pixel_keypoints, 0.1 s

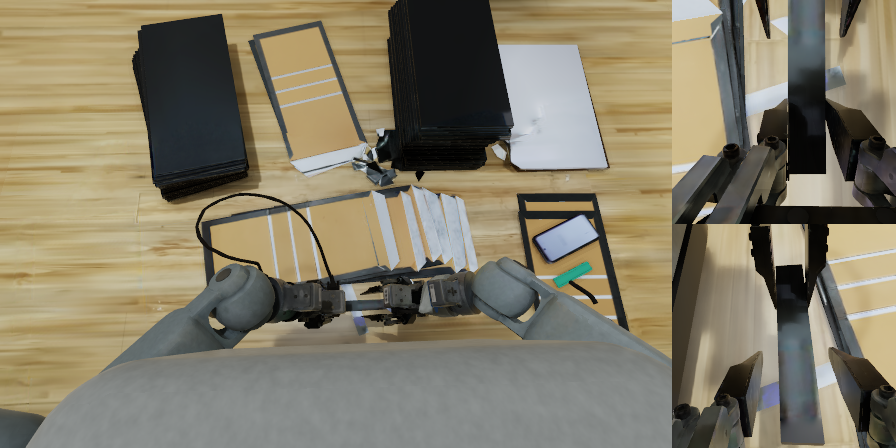R 64 176 790, -72 23 66, -4 -96 29, 45. L 8 179 794, 51 23 83, 4 96 -29, 23. Camera 946, 3 -30 -95

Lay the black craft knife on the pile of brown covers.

R576613500530642502528600499 L472619500504630504503616496
